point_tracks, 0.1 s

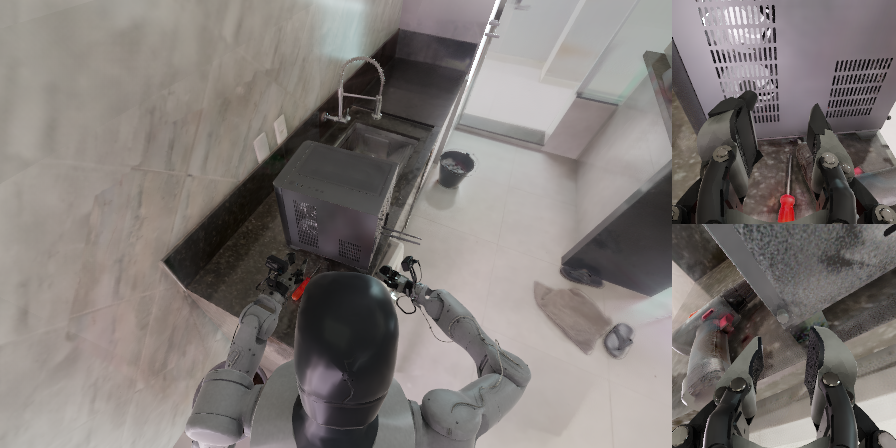R 174 193 1183, -83 -41 39, 52 -26 82, 33. L -126 121 1037, 46 -73 51, 89 36 -28, 36. Camera 1101, 1 -62 -79
0: (407.3, 287.0, 1.136)
1: (377.0, 275.0, 1.161)
2: (382.3, 269.7, 1.205)
10: (281.2, 287.3, 0.976)
11: (307.0, 261.8, 1.030)
12: (293.4, 255.5, 1.045)

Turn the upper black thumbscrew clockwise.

0: (407.0, 287.5, 1.134)
1: (376.0, 277.7, 1.167)
2: (382.6, 267.6, 1.193)
10: (281.3, 287.4, 0.976)
11: (307.0, 261.9, 1.030)
12: (293.3, 255.6, 1.045)
